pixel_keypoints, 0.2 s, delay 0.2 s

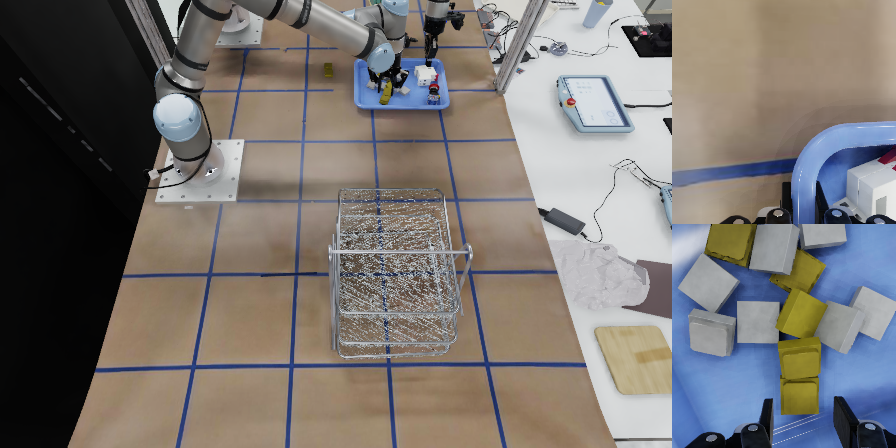R 175 -467 1341, 2 51 86, 93 31 -20, 44. L 350 -613 1455, 0 70 71, -2 71 -70, 16. Camera 988, -1 -49 -87

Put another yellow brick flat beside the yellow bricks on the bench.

R552268519539308518558315517 L597210500592262504590258496
